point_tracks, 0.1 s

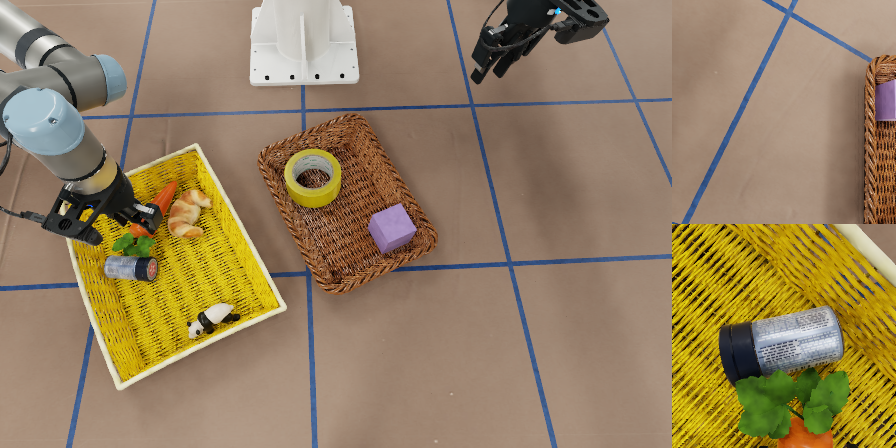R -373 1 814, -3 42 91, -96 -27 10, 56. L 267 -262 755, -23 51 83, -84 33 -44, 56. Camera 803, 3 -43 -90
0: (109.7, 193.7, 0.705)
1: (156.7, 230.0, 0.810)
2: (119.8, 219.2, 0.818)
10: (529.8, 10.8, 0.656)
11: (473.5, 78.0, 0.738)
12: (502.9, 70.3, 0.772)

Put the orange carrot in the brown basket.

0: (115.0, 199.8, 0.723)
1: (160.6, 234.7, 0.828)
2: (124.1, 224.0, 0.836)
10: (530.0, 10.7, 0.656)
11: (473.7, 77.9, 0.738)
12: (503.0, 70.3, 0.771)
